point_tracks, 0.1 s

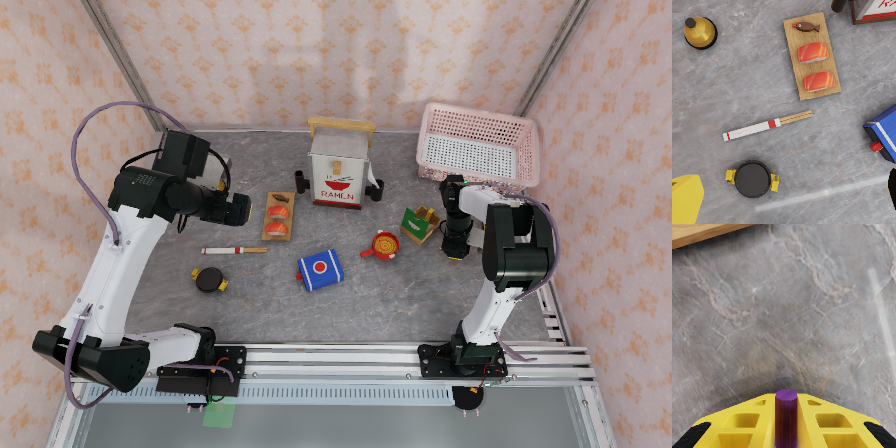R 331 75 1022, 23 58 78, -33 80 -50, 10. L -243 -37 777, 9 4 99, 98 18 -10, 93. Camera 939, 1 -50 -86
0: (458.0, 226.4, 0.928)
1: (457.9, 246.9, 1.030)
2: (456.1, 256.1, 1.015)
10: (191.7, 199.8, 0.657)
11: (245.1, 210.7, 0.771)
12: (193.6, 201.2, 0.782)

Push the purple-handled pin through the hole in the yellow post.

0: (457.1, 227.5, 0.932)
1: (457.5, 248.2, 1.032)
2: (456.2, 255.2, 1.021)
10: (191.7, 199.6, 0.657)
11: (245.1, 210.7, 0.771)
12: (193.5, 201.2, 0.782)
